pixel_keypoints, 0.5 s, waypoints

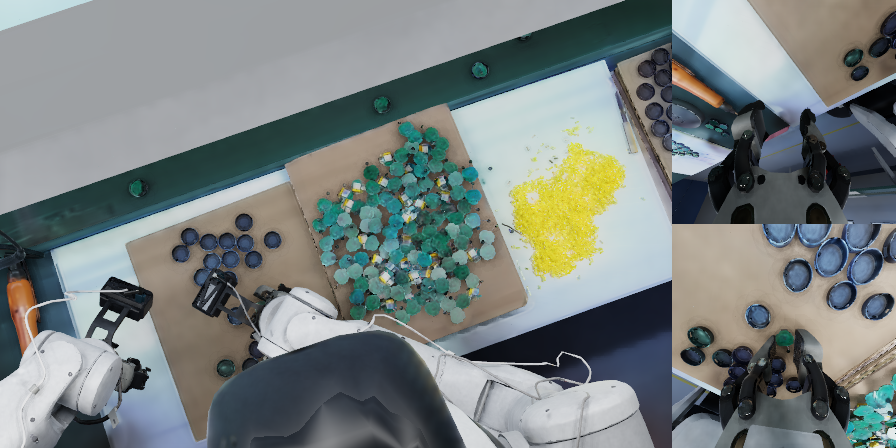R -120 139 1301, -30 -2 95, 48 -87 13, 24. L -316 216 1183, 0 15 99, 94 35 -6, 46. Camera 1296, 0 -15 -99

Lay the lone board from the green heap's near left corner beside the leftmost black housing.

R444640482420645483434605484 L267718500312726500269702500
